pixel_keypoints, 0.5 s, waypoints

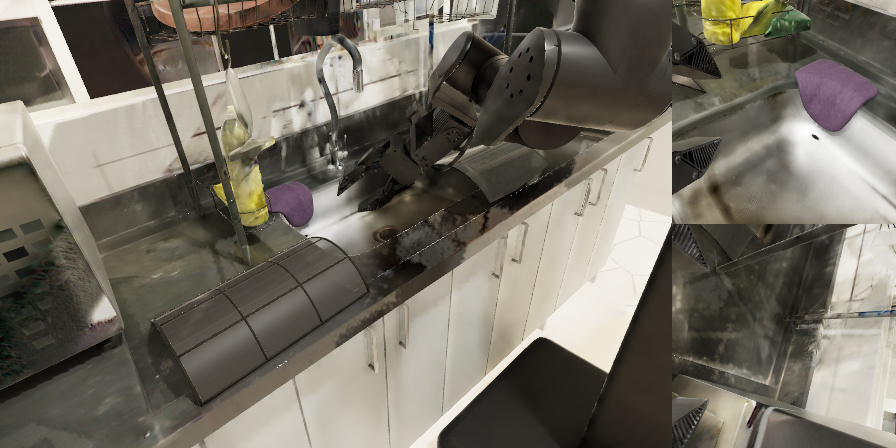R 684 -523 1057, -62 34 71, 51 -51 69, 103. L 31 -53 796, -66 49 57, 74 55 39, 54. Camera 462, -10 -84 -53

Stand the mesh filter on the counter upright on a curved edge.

L561456450513522393496476425
